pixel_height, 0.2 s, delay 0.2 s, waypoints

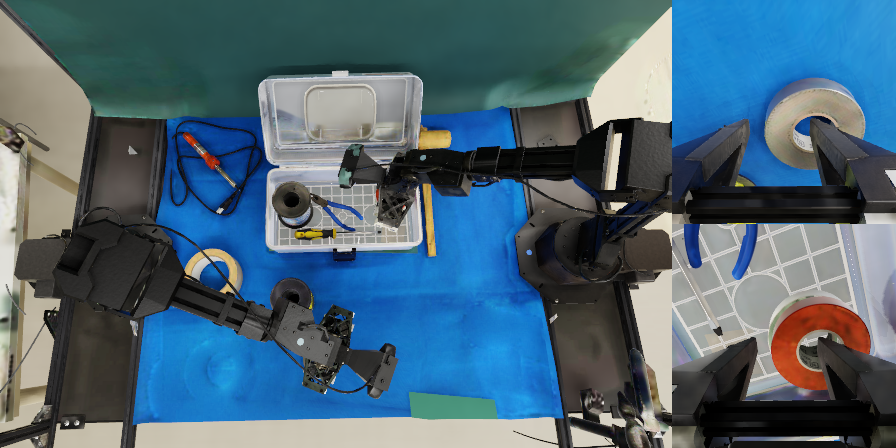R 106 842 281, -10 99 3, 29 0 96, 43. L -20 864 -16, 1 100 -2, -36 -1 -93, 41. Camera 890, -1 96 27, 100 1 0

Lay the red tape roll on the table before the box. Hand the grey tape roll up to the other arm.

R389205041499499498499 L327347020501498502502
